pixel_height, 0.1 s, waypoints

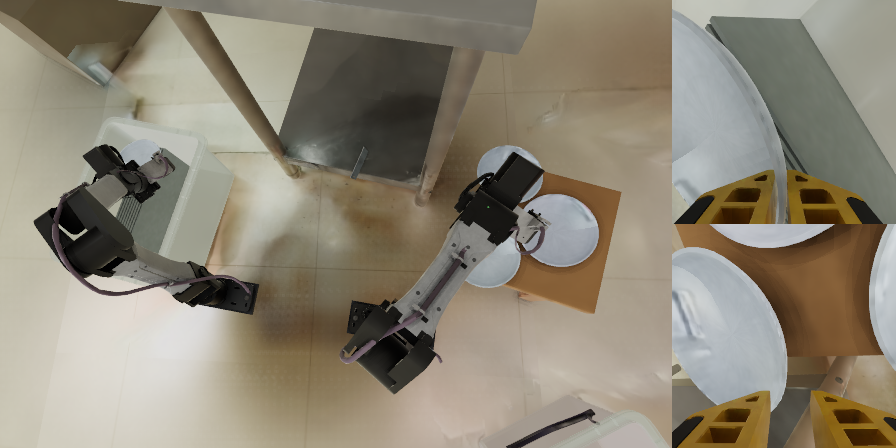R 223 753 225, 30 88 38, -53 48 -70, 19. L -676 900 369, -30 86 41, 52 51 -69, 3. Camera 1126, -13 96 23, 99 14 0

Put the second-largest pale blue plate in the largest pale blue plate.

R495195393504500496501 L137172266506500505497
